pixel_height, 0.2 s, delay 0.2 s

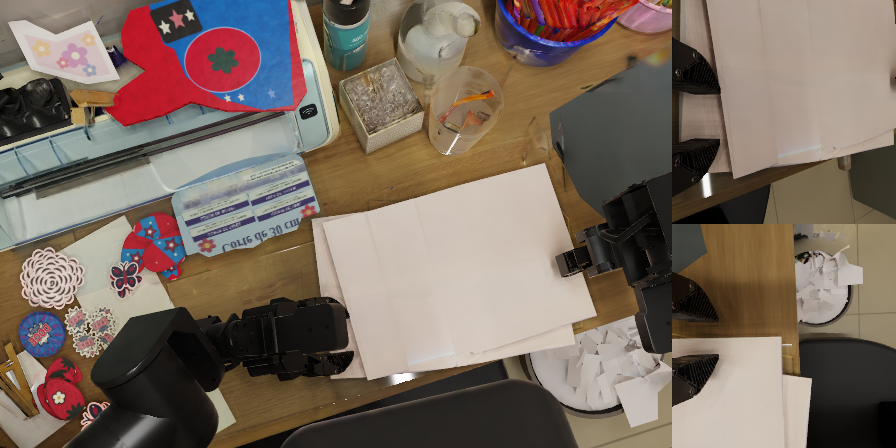R 318 1153 153, -5 100 -1, -96 -5 -27, 28. L 4 1152 58, 57 82 7, 13 0 -99, 40. Camera 1172, 0 98 17, 100 0 0

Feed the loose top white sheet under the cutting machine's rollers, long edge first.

R581263012500500499499 L339336020500500500499
